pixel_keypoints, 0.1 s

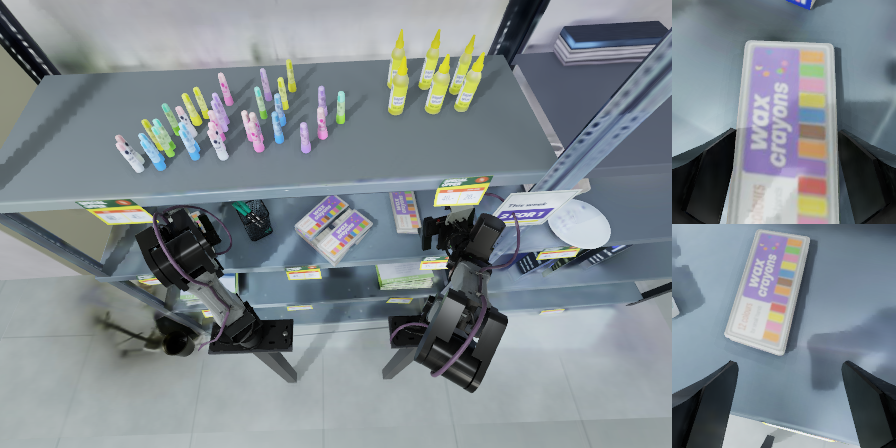R 279 7 920, -26 -55 79, 96 -24 15, 86. L -427 38 983, -47 -46 75, 85 -45 26, 80. Camera 880, -1 -52 -85

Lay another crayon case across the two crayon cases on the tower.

R622543500580511499616497501 L363546461370502462342523464
